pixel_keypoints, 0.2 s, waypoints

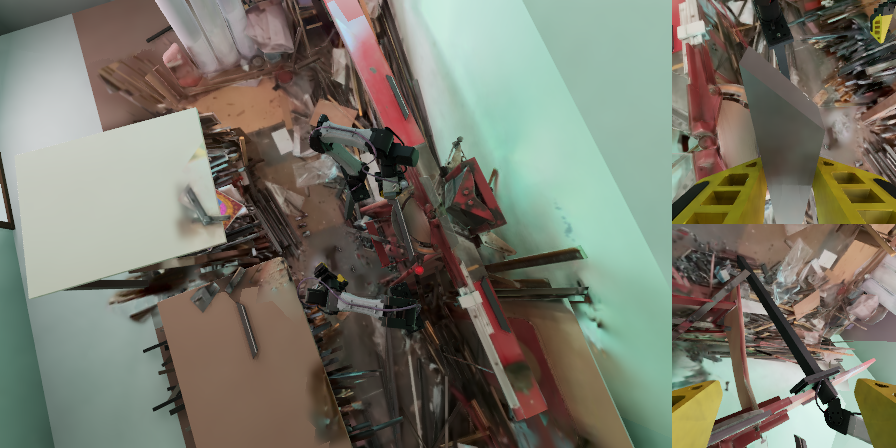R -20 199 1322, -3 -50 86, -73 -57 -36, 87. L 203 -107 1175, 14 79 60, -99 10 10, 27. Camera 1397, 0 -18 -98

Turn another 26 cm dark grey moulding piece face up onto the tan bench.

R503597478511572473493557476 L555427501552472487558473489
